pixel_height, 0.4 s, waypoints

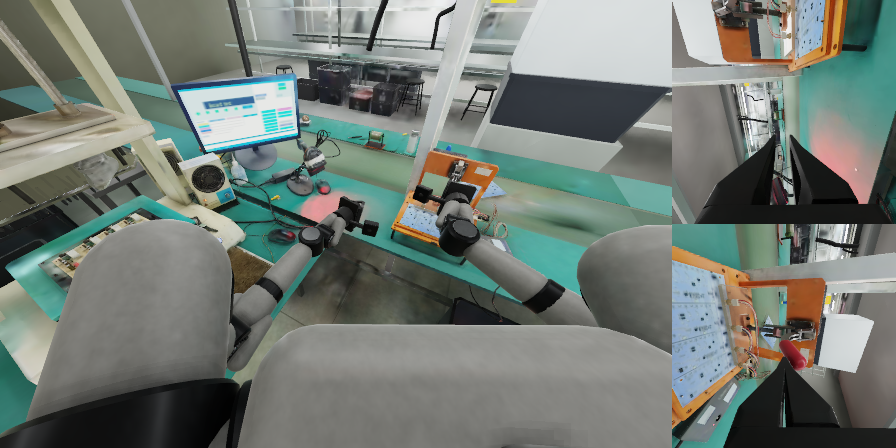R 354 399 520, 36 29 88, 14 -96 26, 0. L 83 471 543, 60 23 77, -16 97 -16, 17. Base. Camera 640, 0 72 70, 100 0 0

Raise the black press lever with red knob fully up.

R459178288 L361205169499499500499 B500500500
